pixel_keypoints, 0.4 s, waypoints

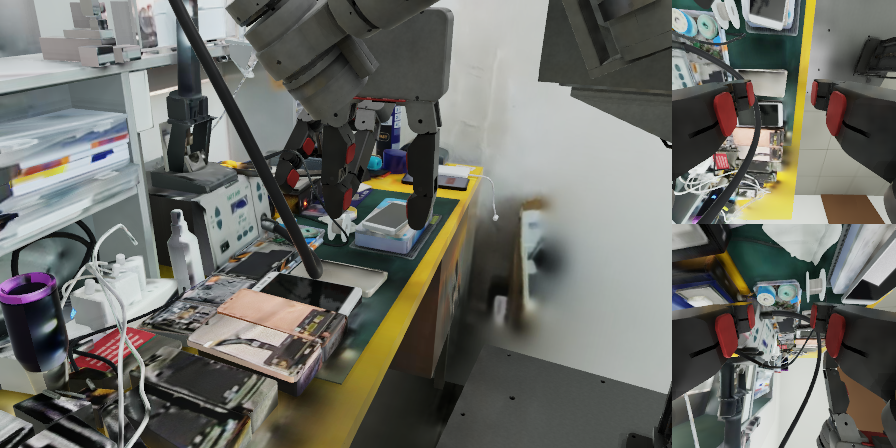R -46 -66 1023, -36 90 -26, 87 21 -45, 106. L 64 -20 822, 1 92 39, 92 15 -37, 106. Camera 438, 0 -92 -39

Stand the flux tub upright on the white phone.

R499365500451438499505455502 L546363500582489501507472499
